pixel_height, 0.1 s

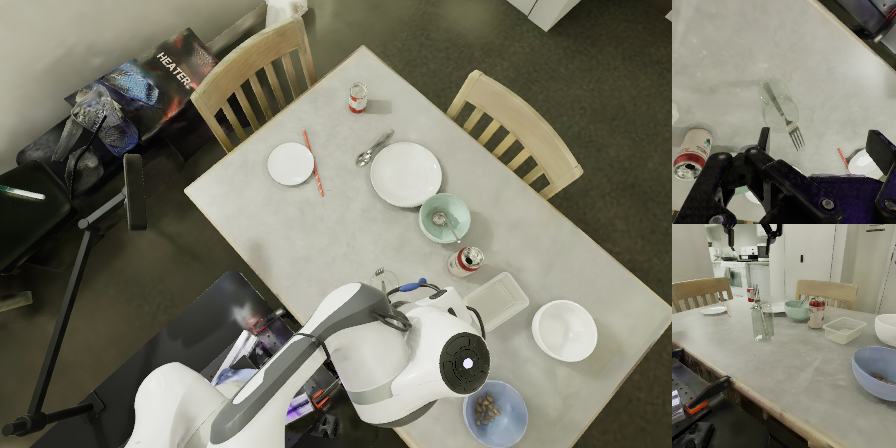R 92 815 52, -15 96 22, -95 -20 24, 88. Camera 1107, -1 96 28, 100 1 0

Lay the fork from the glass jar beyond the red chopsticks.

R390294275512474493500
